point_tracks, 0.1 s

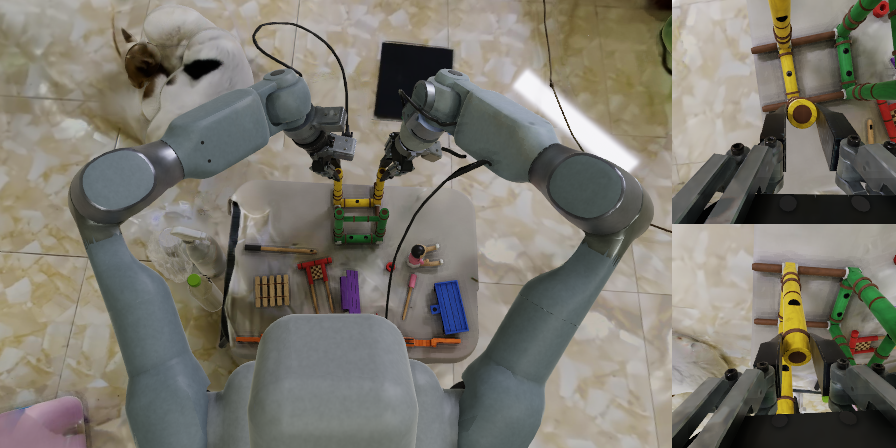R 104 -112 1232, -33 39 86, 15 92 -36, 23. L 5 -112 1229, 33 38 87, -15 93 -35, 22. Camera 1285, 0 -35 -94
0: (405.1, 147.5, 1.128)
1: (380.3, 166.1, 1.239)
2: (383.7, 182.9, 1.224)
10: (319.2, 147.9, 1.125)
11: (336.6, 182.9, 1.221)
12: (339.4, 166.2, 1.236)

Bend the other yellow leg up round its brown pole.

0: (405.1, 147.5, 1.128)
1: (380.7, 167.9, 1.238)
2: (383.3, 181.0, 1.226)
10: (319.3, 147.9, 1.125)
11: (337.0, 181.2, 1.223)
12: (339.3, 168.0, 1.234)
